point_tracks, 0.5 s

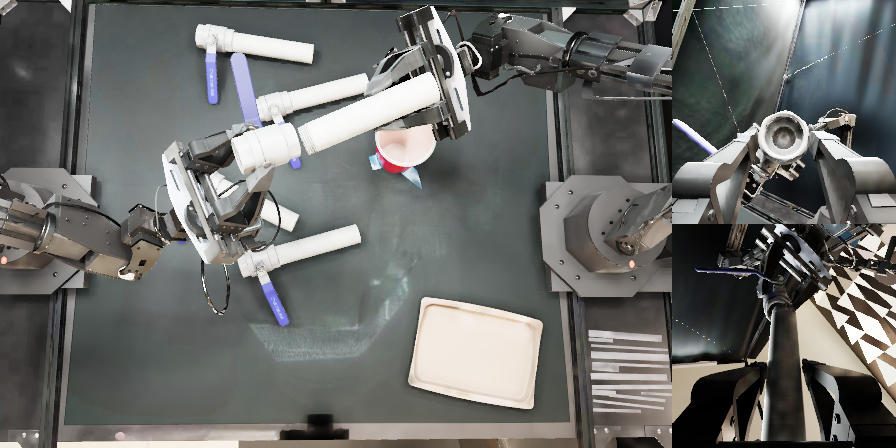R 45 -123 545, -75 49 -44, 37 87 32, 32. L -82 -75 527, 77 -53 -36, 41 84 -35, 43. Camera 863, 4 -15 -99
0: (452.1, 69.1, 0.598)
1: (370.1, 85.5, 0.537)
2: (387.0, 131.4, 0.554)
10: (180.0, 214.0, 0.570)
11: (267.5, 175.9, 0.516)
12: (245.7, 127.8, 0.538)

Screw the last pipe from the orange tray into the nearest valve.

0: (447.0, 69.5, 0.589)
1: (368.7, 100.9, 0.532)
2: (375.4, 118.9, 0.539)
10: (180.0, 214.0, 0.570)
11: (259.8, 159.1, 0.523)
12: (252.8, 143.8, 0.530)
